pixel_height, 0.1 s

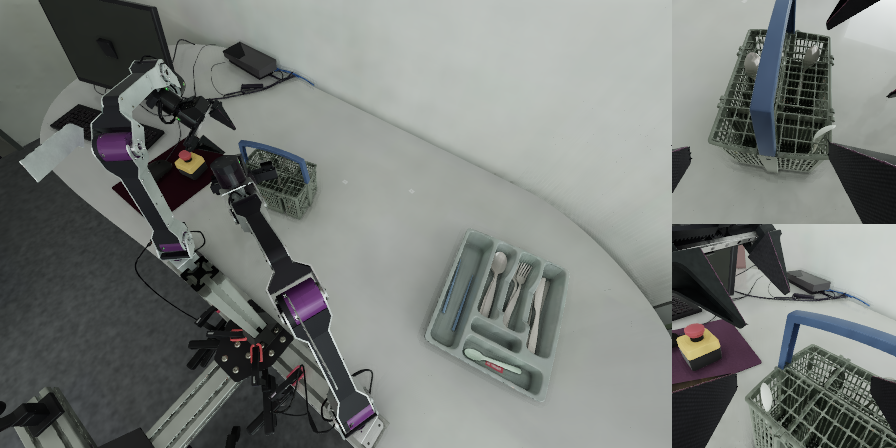R -249 608 555, -19 40 89, 96 -9 25, 89. L -323 603 662, 68 73 -8, -20 8 -98, 88. Camera 816, 0 85 52, 100 1 0

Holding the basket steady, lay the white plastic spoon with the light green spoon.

R242169202500498500500 L228138209498501496500
